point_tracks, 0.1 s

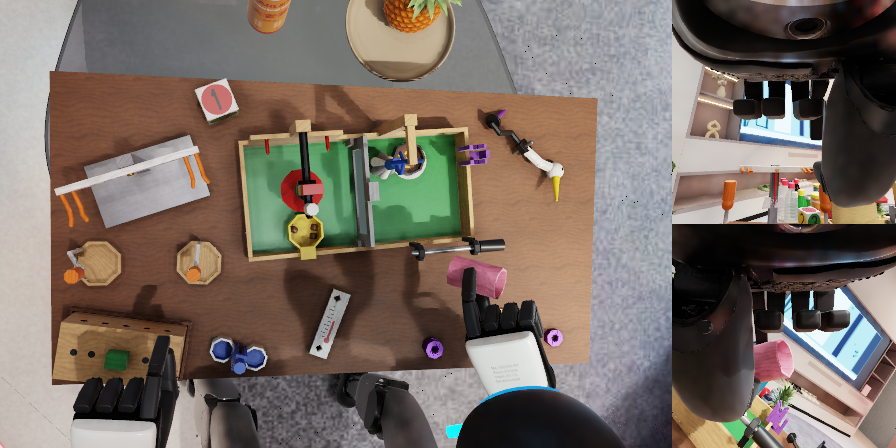R 183 77 764, -7 -88 47, 43 40 81, 40, tips -30 -69 206, -29 -125 216, -11 -72 124, 12 -75 124, 33 -86 130. L -192 142 653, 18 -85 49, 16 -47 -87, 30, tips 3 80 199, 4 127 207, 10 76 122, 32 81 120, 54 87 122. Camera 1016, 18 4 -98
0: (492.7, 373.7, 0.707)
1: (469.0, 275.3, 0.739)
2: (479.5, 289.6, 0.788)
3: (-0.030, -0.069, 0.206)
4: (-0.029, -0.125, 0.216)
5: (-0.011, -0.072, 0.124)
6: (0.012, -0.075, 0.124)
7: (0.033, -0.086, 0.130)
10: (128.3, 461.7, 0.594)
11: (163.9, 343.2, 0.632)
12: (168.1, 355.7, 0.675)
13: (0.003, 0.080, 0.199)
14: (0.004, 0.127, 0.207)
15: (0.010, 0.076, 0.122)
16: (0.032, 0.081, 0.120)
17: (0.054, 0.087, 0.122)

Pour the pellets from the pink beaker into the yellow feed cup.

0: (514.1, 374.7, 0.714)
1: (501.4, 281.8, 0.764)
2: (505.8, 286.9, 0.779)
3: (-0.030, -0.069, 0.207)
10: (128.0, 461.9, 0.594)
11: (163.8, 343.4, 0.632)
12: (168.0, 355.8, 0.675)
14: (0.004, 0.126, 0.207)
